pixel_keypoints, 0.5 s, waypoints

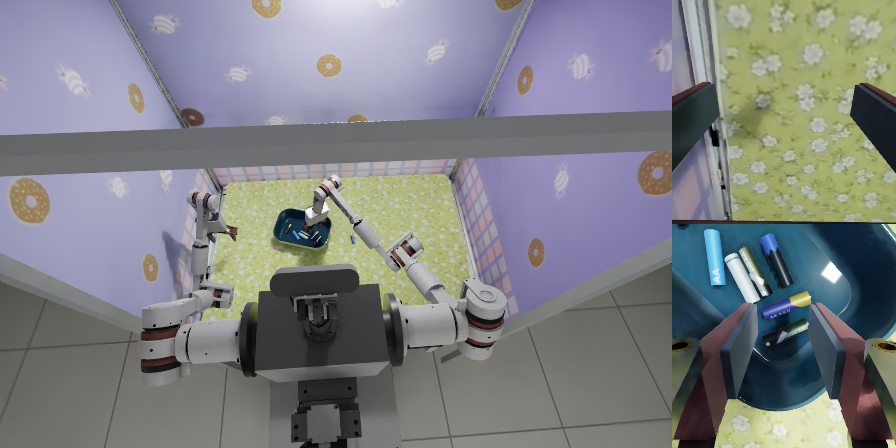R -93 17 1381, -12 36 92, 85 -43 29, 32. L -456 66 1339, 3 48 88, 100 -6 0, 78. Camera 1298, -1 -50 -87

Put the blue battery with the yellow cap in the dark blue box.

R513490506505514503519507500 L379503500
